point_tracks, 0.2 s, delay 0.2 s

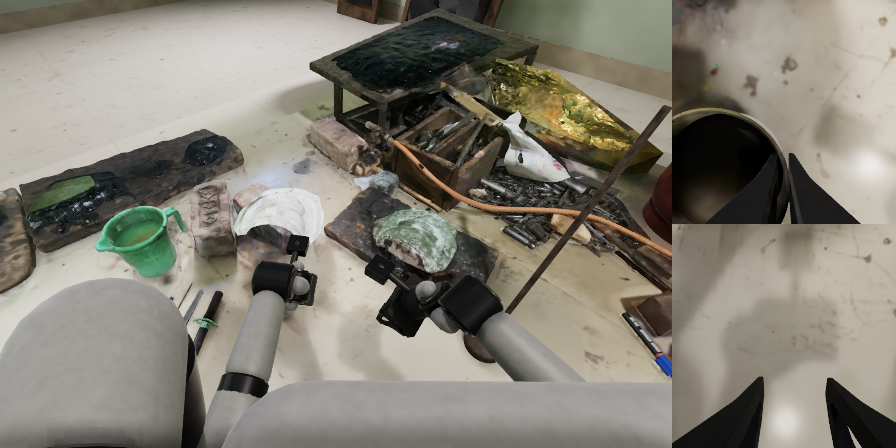R 103 178 672, -41 39 83, 59 -58 56, 39. L -87 151 774, 8 24 97, 99 13 -12, 7. Base. Camera 741, 0 -69 -72
0: (424.1, 300.5, 0.572)
1: (379.3, 323.0, 0.655)
2: (393.9, 301.6, 0.688)
10: (287.4, 285.7, 0.658)
11: (304.4, 289.8, 0.772)
12: (293.3, 288.1, 0.775)
base: (0.000, 0.000, 0.000)

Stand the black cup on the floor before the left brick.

0: (424.1, 300.5, 0.572)
1: (379.1, 323.3, 0.655)
2: (394.0, 301.5, 0.689)
10: (287.4, 285.6, 0.658)
11: (303.1, 289.5, 0.773)
12: (294.8, 288.2, 0.775)
base: (0.008, -0.005, -0.040)
